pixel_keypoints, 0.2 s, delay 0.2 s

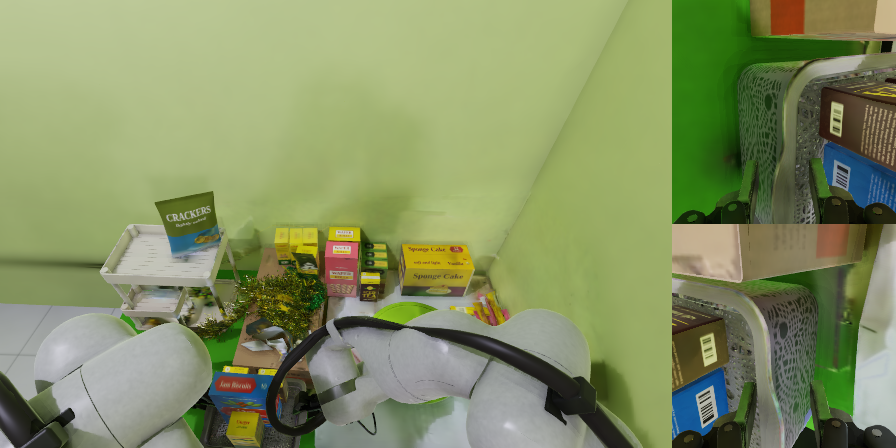R -84 495 928, -60 55 58, 80 44 41, 43. L -327 476 927, 59 55 59, 81 -41 -43, 40. Camera 1073, 1 -70 -71

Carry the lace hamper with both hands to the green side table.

R504752464467768469485776466 L324745467374762466357769471
